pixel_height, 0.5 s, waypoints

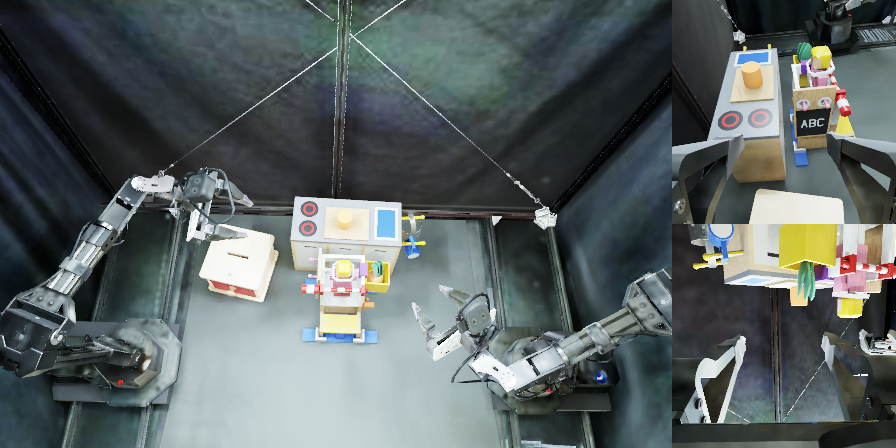R 213 965 306, -52 29 80, -84 -2 -54, 64. L -171 926 465, 88 47 -5, -10 6 -99, 64. Camera 1245, 2 90 44, 100 -2 0

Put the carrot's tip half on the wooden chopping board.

done
